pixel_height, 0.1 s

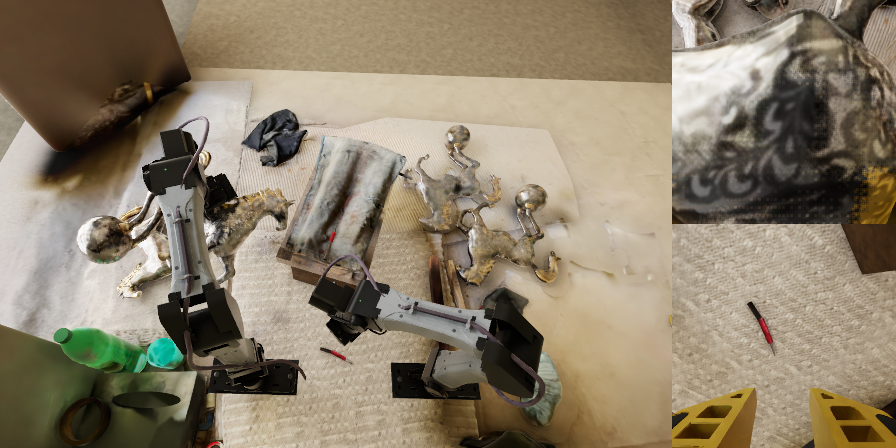R 45 892 226, -9 99 10, 73 0 68, 30. L -283 724 458, -13 93 36, 84 -8 53, 86. Camera 1095, 2 87 49, 100 -2 0

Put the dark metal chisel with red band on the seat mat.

R343305282502517517499 L200199393508499506459
